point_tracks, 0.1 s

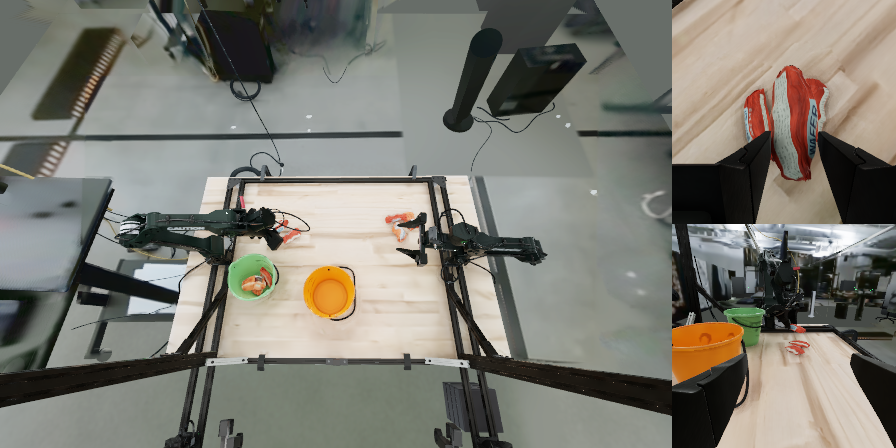R 217 46 899, -99 -9 5, 10 -93 35, 80. L -238 23 1027, 38 5 92, 69 65 -32, 34. Camera 1044, -1 -39 -92
0: (435.6, 240.8, 0.893)
1: (399.5, 251.6, 0.881)
2: (400.1, 223.8, 0.917)
10: (254.3, 228.9, 0.916)
11: (279.1, 234.5, 1.018)
12: (270.6, 225.4, 1.035)

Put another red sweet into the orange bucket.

10: (260.5, 236.3, 0.866)
11: (282.6, 240.6, 0.973)
12: (279.5, 236.8, 0.980)
